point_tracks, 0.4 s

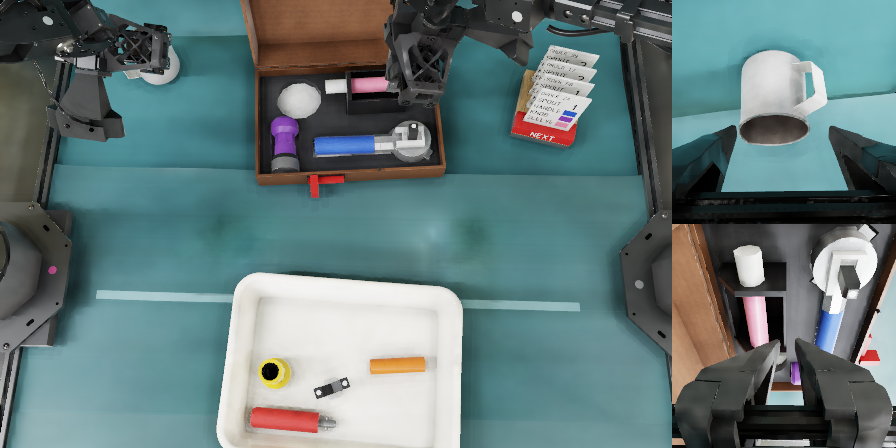R 77 -189 771, -23 30 93, 4 95 -30, 11. L -283 -243 825, 6 -18 98, -99 -14 4, 69. Camera 792, -2 -30 -95
0: (429.3, 23.0, 0.659)
1: (393.7, 68.7, 0.775)
2: (395.4, 89.9, 0.766)
10: (93.8, 38.8, 0.707)
11: (102.8, 46.0, 0.826)
12: (164.9, 54.2, 0.823)

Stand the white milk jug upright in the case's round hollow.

0: (429.0, 22.8, 0.659)
1: (393.6, 68.8, 0.775)
2: (395.3, 89.6, 0.766)
10: (107.5, 39.1, 0.737)
11: (117.2, 43.7, 0.857)
12: (176.5, 52.4, 0.851)
